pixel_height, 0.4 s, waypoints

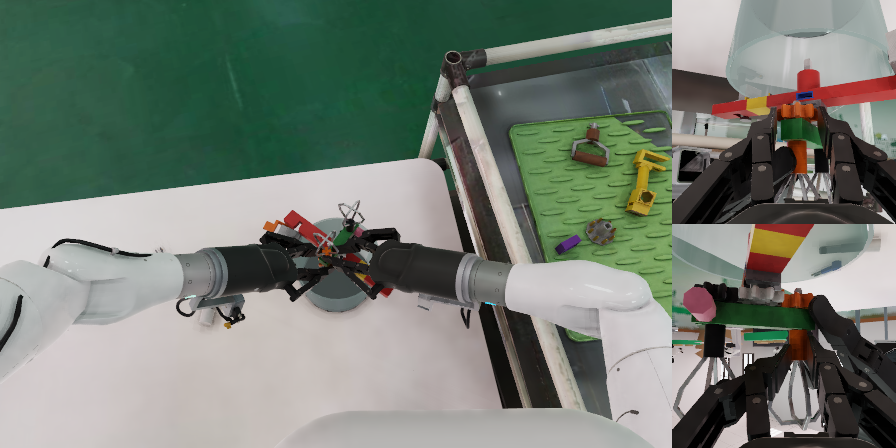R -3 834 306, -80 50 33, -39 -1 -92, 14. L -21 869 308, 63 70 32, -47 3 88, 33. Camera 1037, 0 92 40, 100 0 0

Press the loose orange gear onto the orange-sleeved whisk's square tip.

R334256202500500500512 L323262166500500500467
